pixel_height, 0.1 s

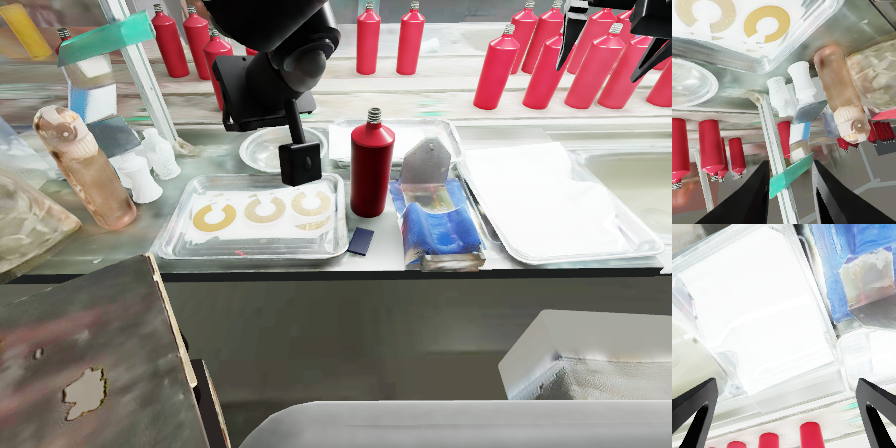R 354 166 468, 0 100 9, -93 -3 37, 89. L -124 202 390, -61 67 42, -71 -23 -66, 26. Base. Camera 467, -1 70 71, 100 1 0

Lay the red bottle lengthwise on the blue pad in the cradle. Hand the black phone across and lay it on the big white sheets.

R599066300 L239121265500500500499 B510498500
